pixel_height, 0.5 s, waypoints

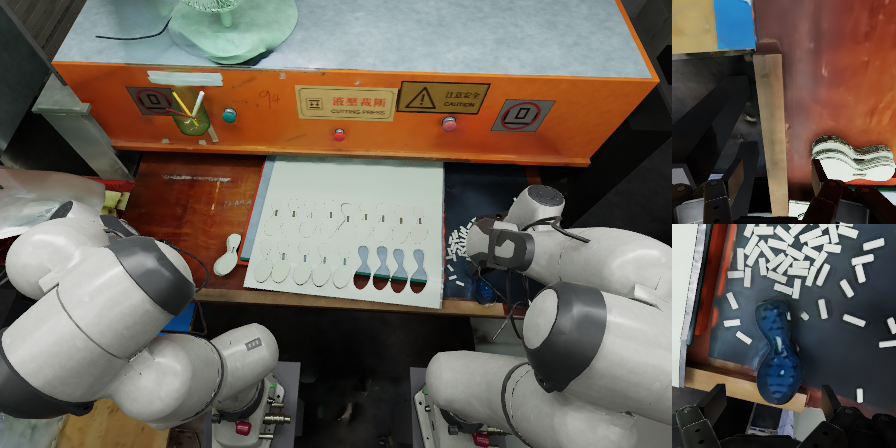R 411 1000 374, 1 99 -11, 98 1 18, 88. L -432 983 367, 32 95 -1, 9 -2 100, 65. Camera 1107, -1 88 47, 100 1 0

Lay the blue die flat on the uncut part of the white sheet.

R490280089500500500500 L174288075499495497501
